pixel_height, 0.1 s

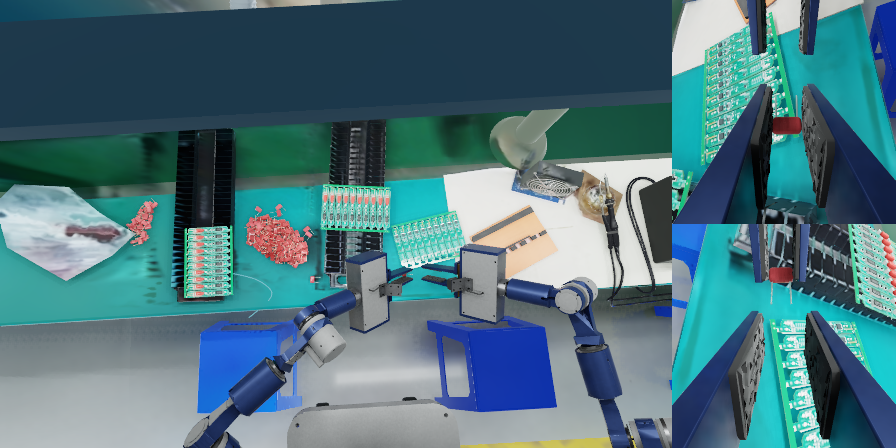R 212 1087 135, -74 63 25, -6 -42 91, 21. L 158 1090 129, 70 63 34, 6 42 -91, 15. Camera 1162, 0 97 22, 100 0 0

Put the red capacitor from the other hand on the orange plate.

R425272071500500500501 L405275072500500500485
